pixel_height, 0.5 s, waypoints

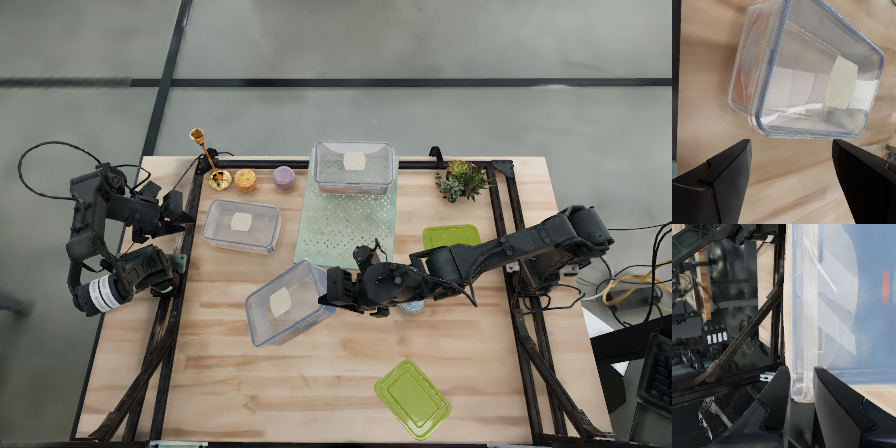R -23 773 195, -85 53 -1, 53 85 2, 12. L -379 911 420, 64 76 11, 75 -64 15, 44. Camera 1037, -1 91 42, 100 1 0

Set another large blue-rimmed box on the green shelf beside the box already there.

R367242348500511502488 L186225126500500500501
